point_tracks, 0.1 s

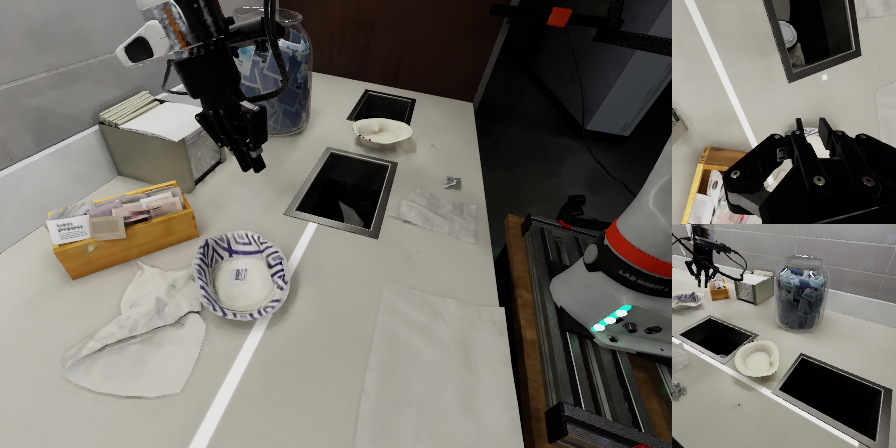R -132 -95 505, 26 77 59, 80 17 -57, 25. Camera 402, 10 -74 -66
0: (215.1, 84.9, 0.435)
1: (242.7, 162.2, 0.518)
2: (261.5, 163.9, 0.492)

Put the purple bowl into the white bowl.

0: (170.3, 106.6, 0.405)
1: (207.0, 188.4, 0.481)
2: (229.8, 185.4, 0.463)
